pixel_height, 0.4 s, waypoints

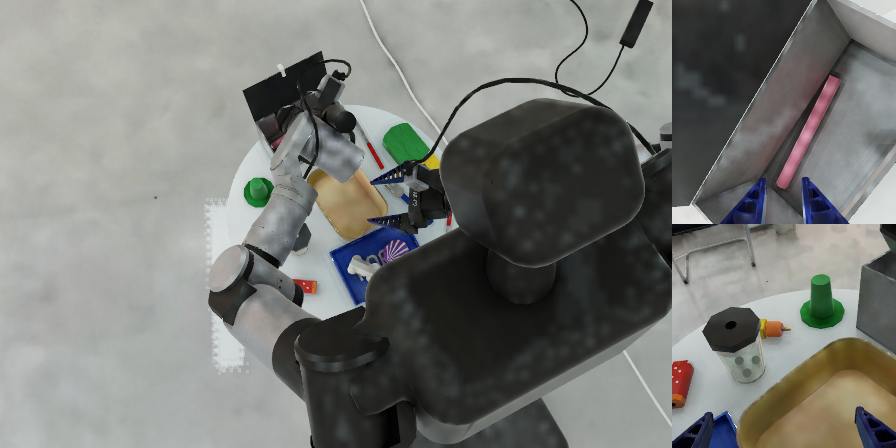R 72 1232 402, -92 39 3, 8 11 99, 77. L -74 1250 572, -16 81 56, 84 41 -36, 21. Camera 1377, 0 96 28, 100 0 0

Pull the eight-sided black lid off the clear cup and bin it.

R373201145500500500501 L294171156504451473501
